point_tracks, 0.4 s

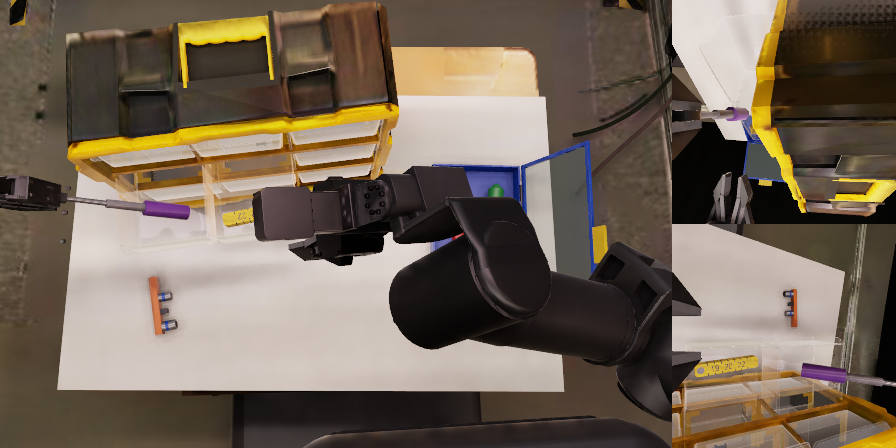R -40 8 695, -54 14 83, -11 -99 10, 27. L -330 -31 664, 81 10 57, 58 -22 -79, 8. Camera 975, 0 -18 -98
0: (359.9, 215.3, 0.595)
1: (304.1, 251.0, 0.692)
2: (300.0, 211.3, 0.697)
10: (-86.1, 181.7, 0.596)
11: (46.4, 193.1, 0.654)
12: (41.8, 199.4, 0.675)

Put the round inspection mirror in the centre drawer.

0: (410.8, 258.9, 0.603)
1: (341.9, 296.5, 0.691)
2: (337.1, 255.9, 0.699)
10: (-33.4, 225.6, 0.575)
11: (98.4, 230.1, 0.634)
12: (94.2, 233.2, 0.650)
